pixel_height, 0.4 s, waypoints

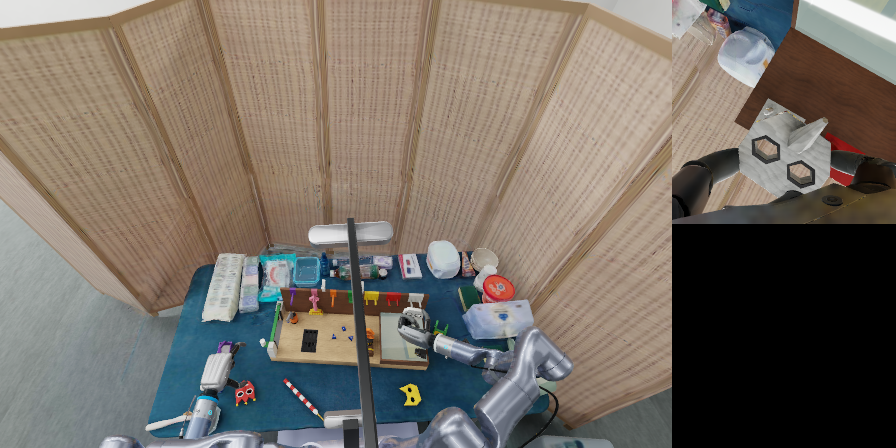R 248 1048 545, 24 35 91, -87 50 4, 66, tips -15 86 132, -23 145 135, -28 81 85, -45 82 78, -63 85 73. L -324 1062 383, 57 72 39, -13 -39 91, 103, tips 0 66 143, 9 159 146, 16 84 79, 34 90 74, 51 88 66. Camera 1252, -2 73 69, 100 2 0

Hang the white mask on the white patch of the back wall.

R416315184510495492455t500500500 L243365190500500500501t500500500
